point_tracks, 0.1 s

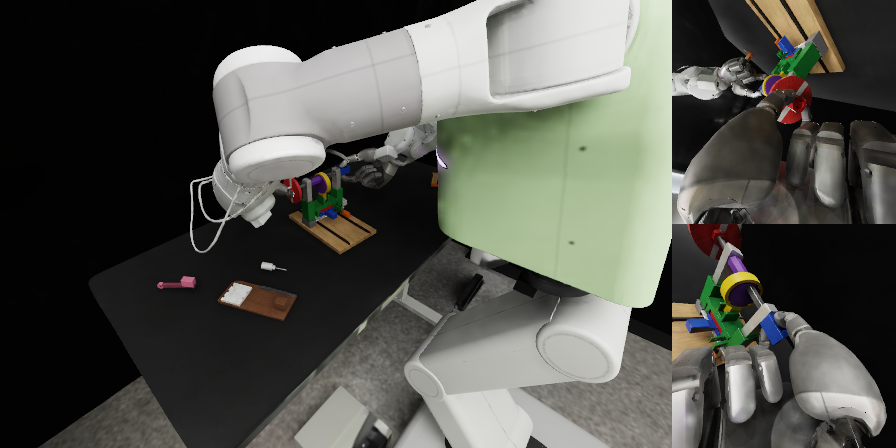R 18 -164 951, -99 9 -7, -3 -82 -58, 20, tips -43 -82 195, -42 -110 196, -24 -79 96, -4 -83 91, 16 -88 80. L -133 -85 843, 50 31 81, -70 -41 59, 19, tips -42 80 195, -42 108 195, -25 76 99, -5 79 94, 14 82 85. Camera 564, 0 -82 -57
0: (380.4, 167.6, 0.960)
1: (342.1, 176.5, 0.963)
2: (341.8, 164.7, 0.940)
3: (-0.043, -0.082, 0.195)
4: (-0.042, -0.110, 0.196)
5: (-0.024, -0.079, 0.096)
6: (-0.004, -0.083, 0.091)
7: (0.016, -0.088, 0.080)
10: (255.8, 173.3, 0.746)
11: (282.6, 190.4, 0.855)
12: (291.3, 195.5, 0.832)
13: (-0.042, 0.080, 0.195)
14: (-0.042, 0.108, 0.195)
15: (-0.025, 0.076, 0.099)
16: (-0.005, 0.079, 0.094)
17: (0.014, 0.082, 0.085)

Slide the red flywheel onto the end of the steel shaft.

0: (380.4, 167.6, 0.960)
1: (342.0, 173.6, 0.957)
2: (341.9, 167.6, 0.946)
3: (-0.044, -0.081, 0.195)
10: (256.8, 172.9, 0.748)
11: (285.5, 191.3, 0.851)
12: (290.0, 193.9, 0.839)
14: (-0.043, 0.109, 0.195)
